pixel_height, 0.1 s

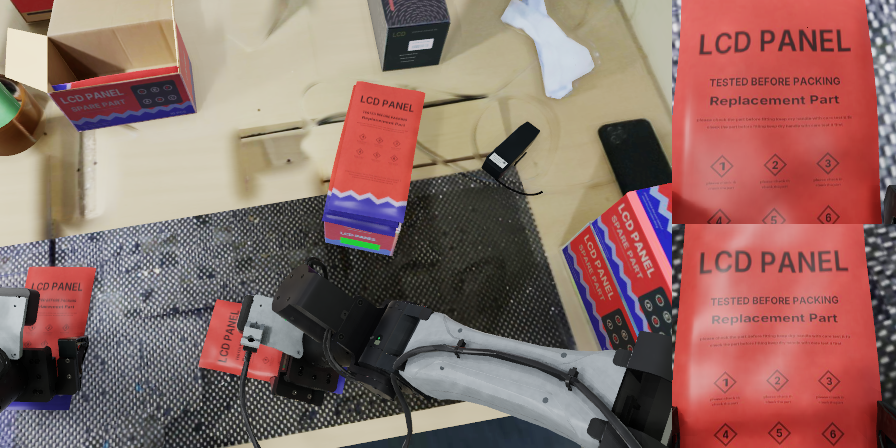R -65 733 127, -54 83 10, 19 0 98, 88. L -379 733 130, 1 82 57, 100 0 -2, 97. Camera 747, 0 93 38, 100 0 0

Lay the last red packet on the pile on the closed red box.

R279331069502503503481 L045345012499500499501
